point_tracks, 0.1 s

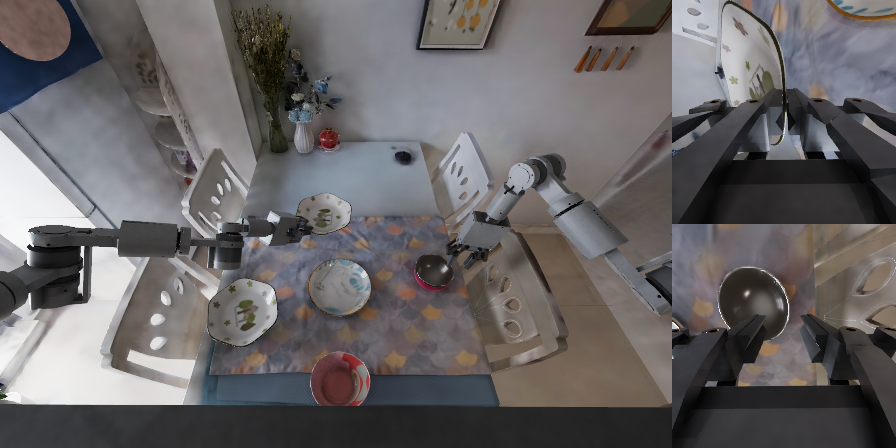R 374 118 886, -8 64 76, 98 17 -4, 39. L -96 19 979, 42 3 91, -41 90 16, 4. Base. Camera 888, -1 -65 -76
0: (476.6, 238.9, 0.795)
1: (449.2, 260.9, 0.887)
2: (468.6, 264.4, 0.885)
10: (286.9, 229.0, 0.870)
11: (305.9, 232.7, 0.981)
12: (308.8, 226.3, 0.977)
base: (0.000, 0.000, 0.000)

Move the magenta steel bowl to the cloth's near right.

0: (476.7, 237.7, 0.796)
1: (449.2, 259.7, 0.889)
2: (468.9, 263.3, 0.886)
10: (286.9, 228.9, 0.870)
11: (306.1, 232.2, 0.980)
12: (308.5, 226.9, 0.977)
